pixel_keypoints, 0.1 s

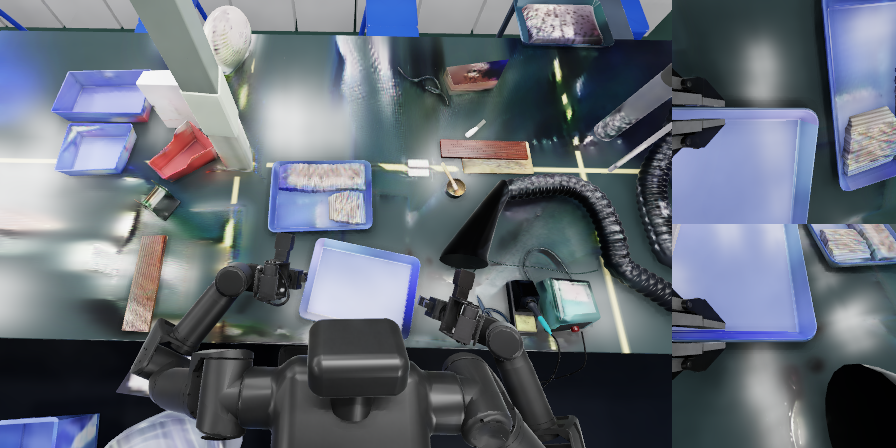R 268 235 1107, -28 -6 96, 91 32 28, 14. L -108 161 1134, 31 7 95, 94 11 -32, 13. Camera 1211, 0 -35 -94

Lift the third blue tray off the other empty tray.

R609630508583612509590615506 L450580507470577508463575505
